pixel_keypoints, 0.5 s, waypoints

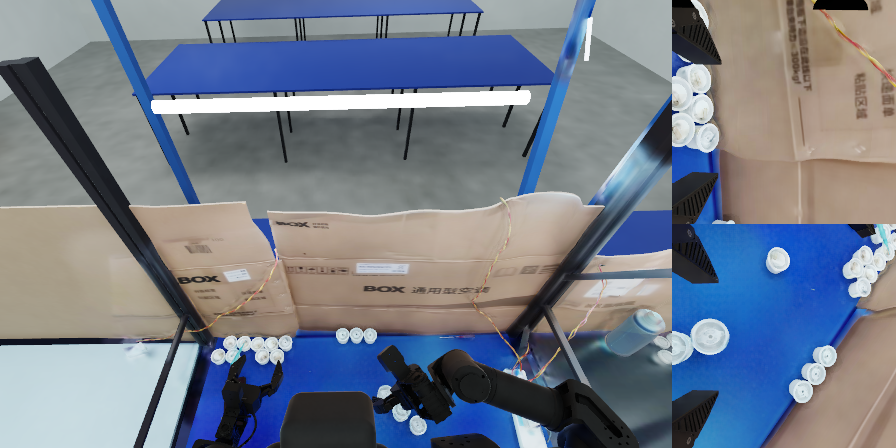R 149 471 951, -26 39 89, 76 -48 43, 107. L -236 430 1071, 16 -51 85, 99 10 -12, 108. Camera 1188, -3 -69 -72

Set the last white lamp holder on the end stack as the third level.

done
